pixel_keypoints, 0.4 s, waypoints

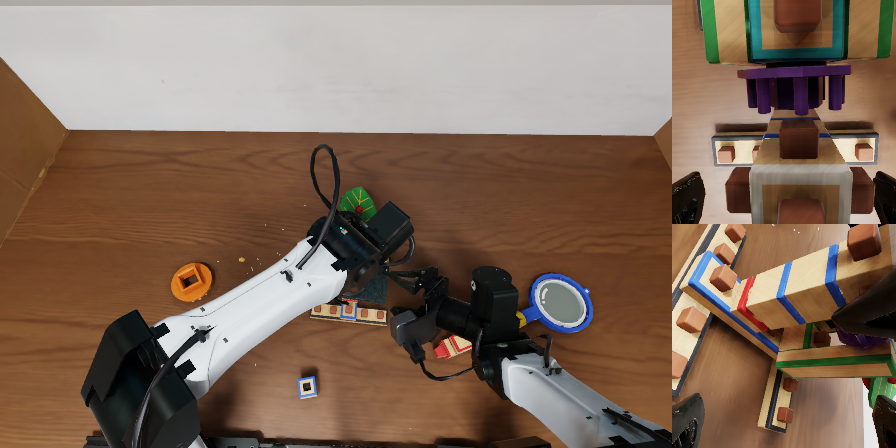R 113 130 683, -74 -21 64, -12 -89 -43, 79. L 24 107 662, 2 27 96, 99 13 -6, 78. Camera 754, -2 -49 -87

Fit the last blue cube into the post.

R621640499561636502560568499 L508576343539594372482583375
